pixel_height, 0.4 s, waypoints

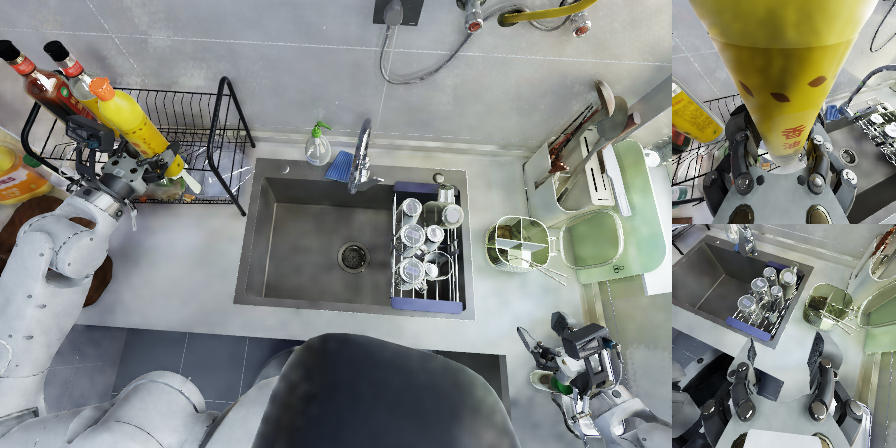R 409 716 28, -31 48 82, 94 0 35, 75. L -338 565 361, 39 17 91, 92 0 -39, 59. Camera 931, 0 95 32, 100 0 0

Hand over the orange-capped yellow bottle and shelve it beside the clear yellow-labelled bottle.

R564378169490535498501 L149109339500462501460
